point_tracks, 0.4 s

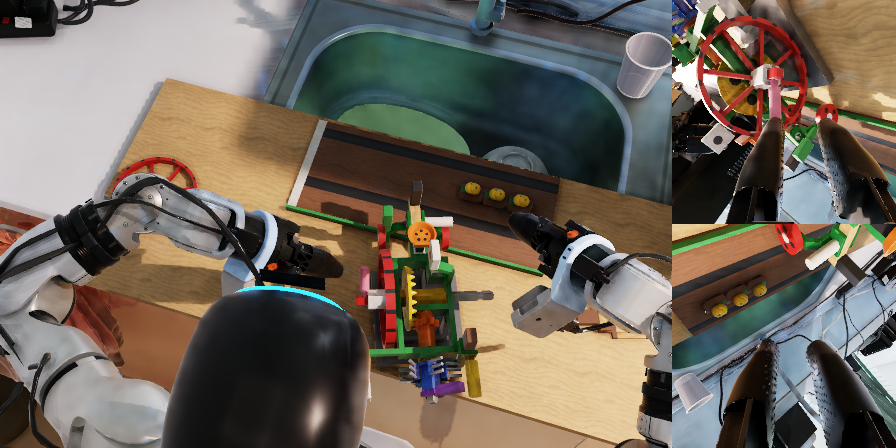R 207 2 805, -38 -38 85, -79 -34 -51, 21. L -11 45 810, 72 29 63, -59 -24 77, 23. Camera 860, 0 -47 -88
0: (600.0, 273.4, 0.703)
1: (537.6, 231.9, 0.815)
2: (513.1, 219.1, 0.795)
10: (237.9, 235.0, 0.734)
11: (314.7, 259.9, 0.826)
12: (337.1, 270.8, 0.793)

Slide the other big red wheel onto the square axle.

0: (600.1, 273.5, 0.703)
1: (537.3, 231.7, 0.815)
2: (513.2, 219.2, 0.794)
10: (172.2, 209.6, 0.741)
11: (229.6, 227.8, 0.854)
12: (258.6, 234.6, 0.832)
